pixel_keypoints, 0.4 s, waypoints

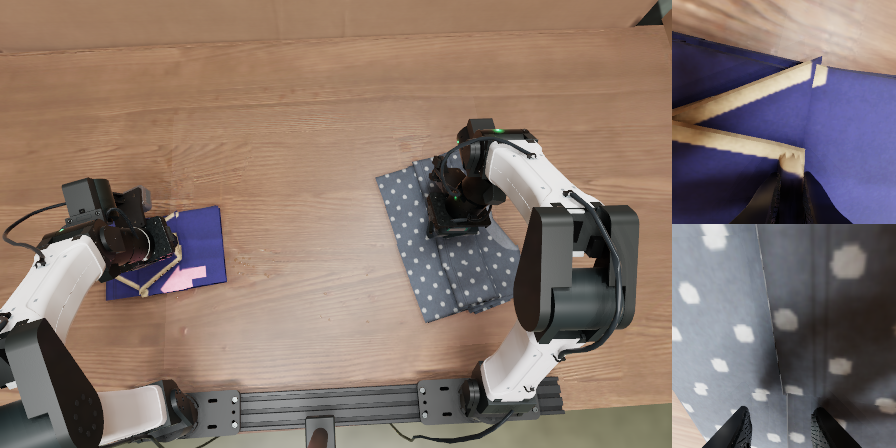R 192 16 833, -24 49 84, 96 -1 28, 29. L -307 33 820, 19 -2 98, 91 -36 -19, 12. Camera 828, 0 -30 -95

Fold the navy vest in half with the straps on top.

R634463465590509477617507477 L215532482295501425294508438
